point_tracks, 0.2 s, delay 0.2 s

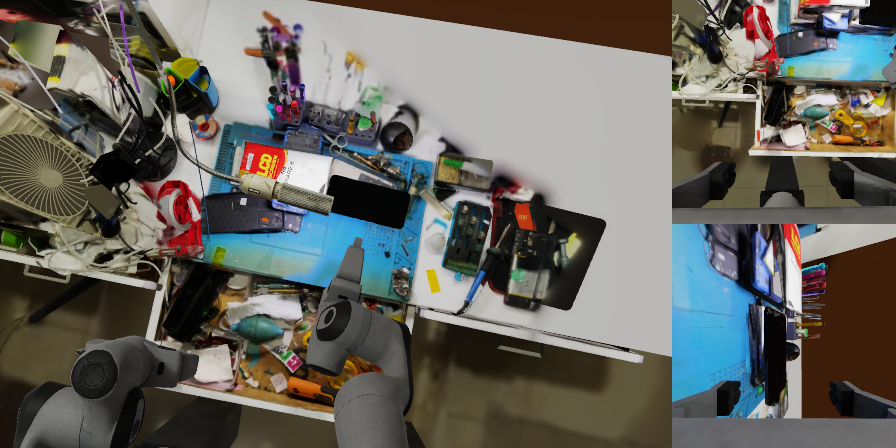R 43 65 1382, 25 -82 51, 11 -50 -86, 77. L -357 253 1187, 1 10 100, 99 16 -2, 78. Camera 1522, 0 -10 -99
0: (342.1, 299.7, 1.321)
1: (352.0, 262.4, 1.424)
2: (357.9, 242.6, 1.341)
10: (131.7, 361.4, 1.068)
11: (177.4, 357.7, 1.186)
12: (128.1, 349.6, 1.189)

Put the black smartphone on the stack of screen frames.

0: (342.5, 300.2, 1.318)
1: (352.2, 262.7, 1.422)
2: (358.6, 243.0, 1.338)
